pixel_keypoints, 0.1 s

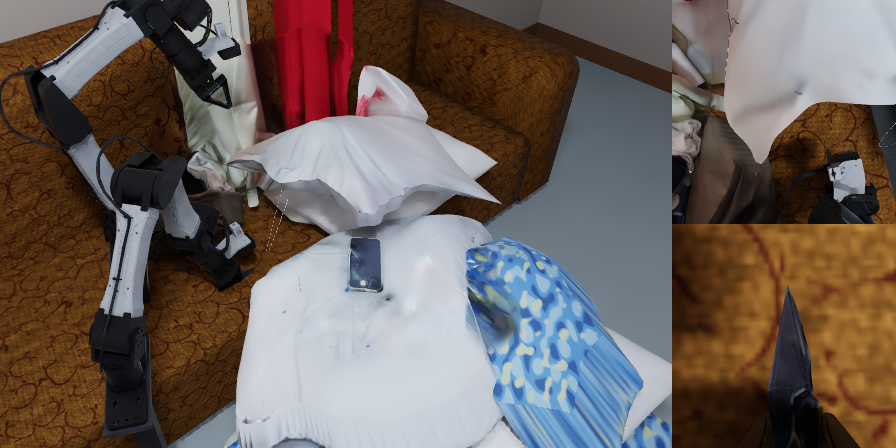R -250 129 1540, 39 43 81, 65 50 -57, 19. L -254 -284 1327, 44 48 76, 49 58 -65, 98. Camera 1144, 0 -74 -67

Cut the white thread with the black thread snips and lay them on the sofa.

R375552503397574502404584505 L348246500393322500373286500
